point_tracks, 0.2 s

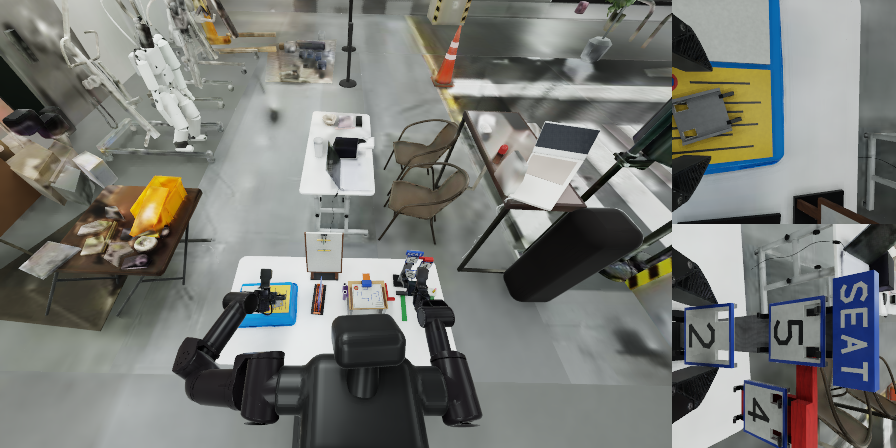R 376 259 1347, 7 -27 96, 100 8 -5, 56. L -307 359 1321, -1 22 98, 100 1 1, 77. Camera 1420, 2 -62 -79
0: (415.6, 287.0, 1.232)
1: (402.8, 274.6, 1.349)
2: (417.9, 275.9, 1.346)
10: (268.3, 297.6, 1.204)
11: (283.9, 296.4, 1.321)
12: (264.3, 296.2, 1.320)

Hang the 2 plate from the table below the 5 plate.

0: (415.0, 285.2, 1.234)
1: (403.7, 273.0, 1.350)
2: (416.1, 274.1, 1.347)
10: (268.3, 297.7, 1.204)
11: (284.0, 296.4, 1.321)
12: (264.2, 296.2, 1.320)
